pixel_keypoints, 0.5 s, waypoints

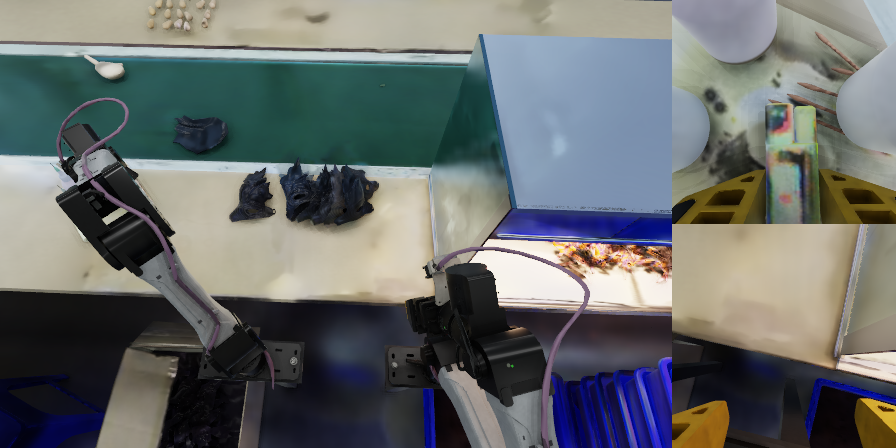R 184 145 697, -11 -9 99, 98 -19 9, 64. L -543 -76 909, -46 18 87, 43 -81 39, 25. Camera 810, 0 -44 -90

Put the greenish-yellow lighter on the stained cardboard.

R625648500574622500619607500 L278435504285448502275465505
